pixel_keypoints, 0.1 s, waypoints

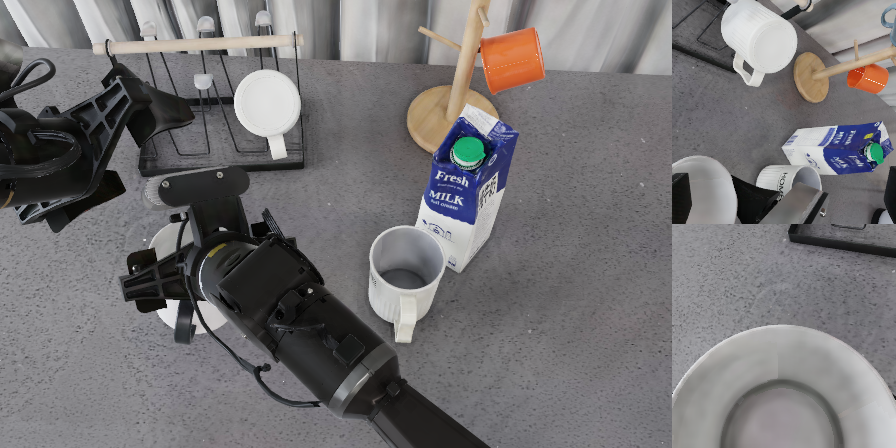R -140 34 626, -44 -6 90, 88 -22 42, 87. L -158 -61 509, 50 -18 85, 70 -50 -51, 98. Camera 683, 0 -53 -85

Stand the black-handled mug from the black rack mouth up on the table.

R380598587332573601391539556 L211359563371291574269374551
